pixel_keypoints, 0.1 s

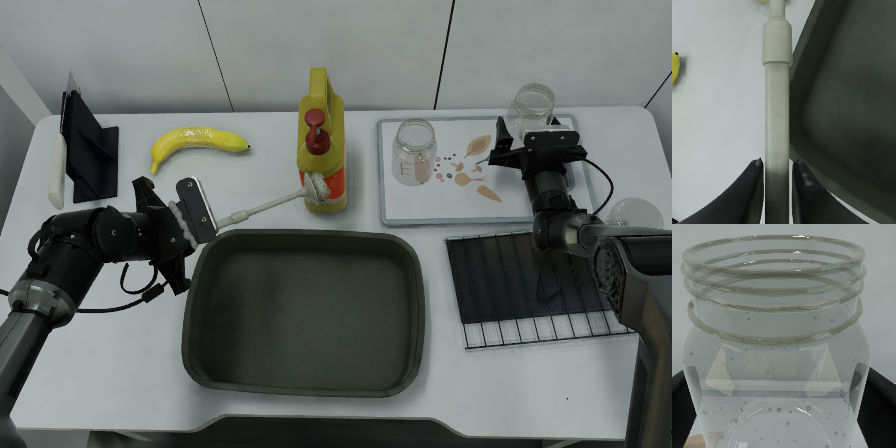R 325 -170 960, -2 -81 59, 100 -5 -4, 77. L -202 16 785, 24 1 97, 38 92 -10, 15. Camera 869, -5 -46 -89

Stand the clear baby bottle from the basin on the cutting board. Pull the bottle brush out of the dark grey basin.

R703439512664361511708357512 L308518500359527501354507499
